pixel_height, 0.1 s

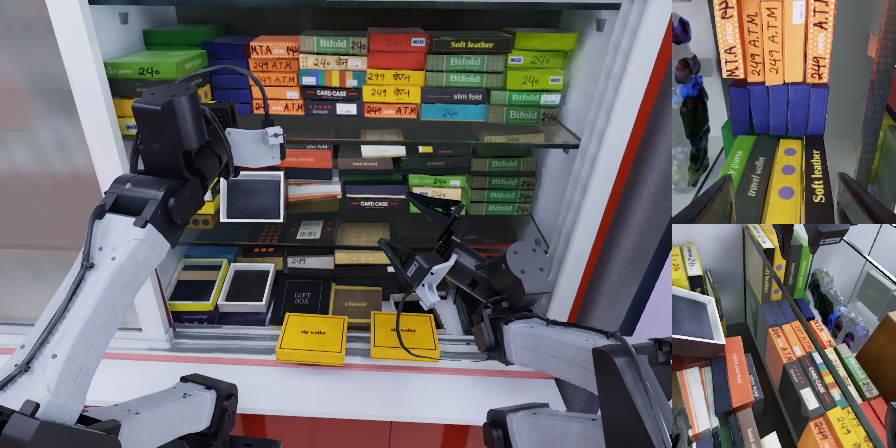R 99 324 577, -81 -38 44, 35 -92 -17, 97. L -166 182 645, 6 -9 99, 1 100 9, 49. Camera 664, 0 49 87, 100 0 0

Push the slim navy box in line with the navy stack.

done
